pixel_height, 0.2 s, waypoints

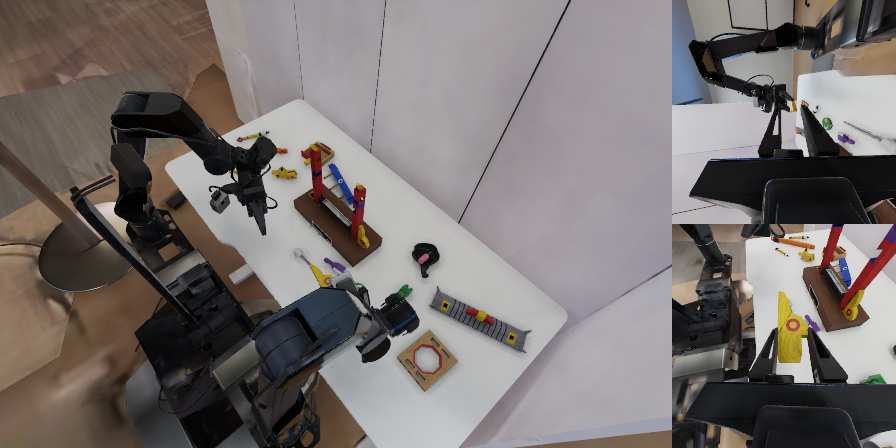R -12 742 340, -44 39 81, 88 0 48, 38. L -172 691 467, 31 15 -94, -11 99 12, 28. Camera 900, 0 82 57, 100 0 0

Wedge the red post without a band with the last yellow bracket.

R321279170504487498462 L263228209500500500499
